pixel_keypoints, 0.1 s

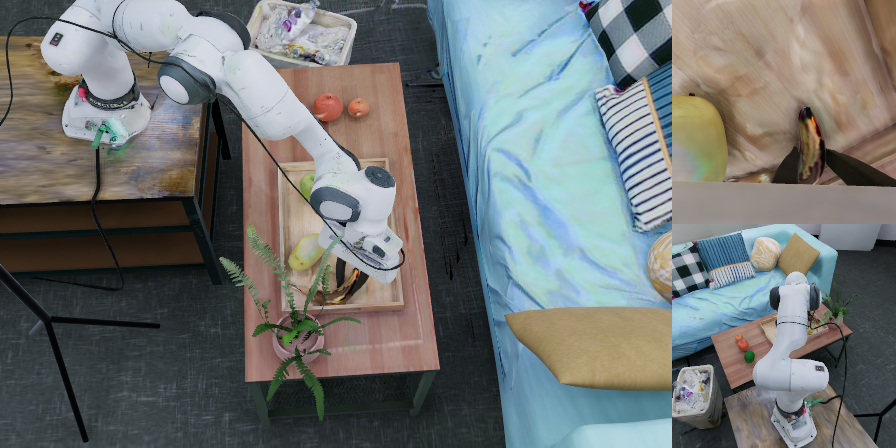R 29 151 1793, -18 75 64, 82 48 -32, 33. Camera 1685, 0 -46 -89

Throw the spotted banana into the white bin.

R522539499508588496515595502
